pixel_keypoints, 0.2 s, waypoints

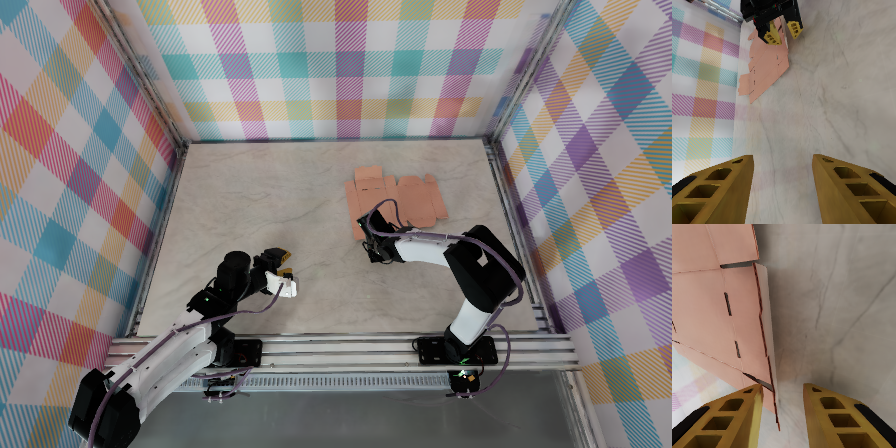R 117 54 1051, -7 -2 100, 12 99 2, 27. L -130 104 917, 63 -30 71, 0 92 39, 42. Camera 963, -1 -50 -86

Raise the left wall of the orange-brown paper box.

R548531504539514503541532504 L416586500452571498451544502
